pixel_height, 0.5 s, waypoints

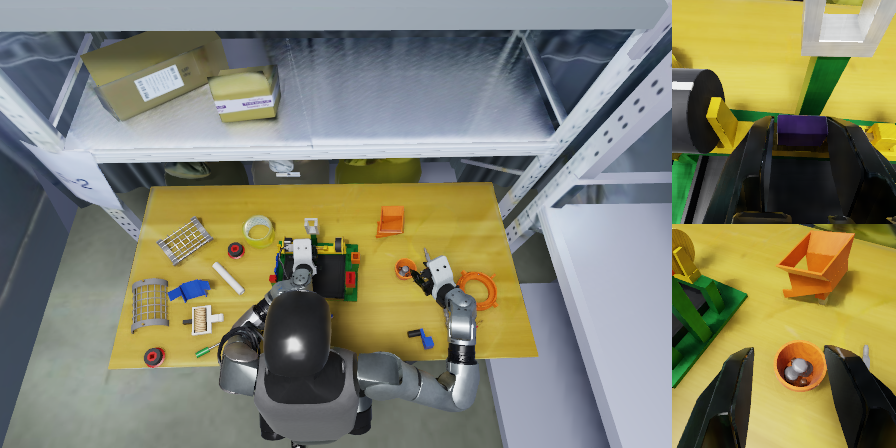R 244 940 358, -40 51 76, 89 3 45, 38. L -61 1026 454, 6 49 87, 100 -8 -2, 29. Camera 1116, 2 89 46, 100 -2 0

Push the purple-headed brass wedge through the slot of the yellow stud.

R420269177500500500499 L310247093502501499502
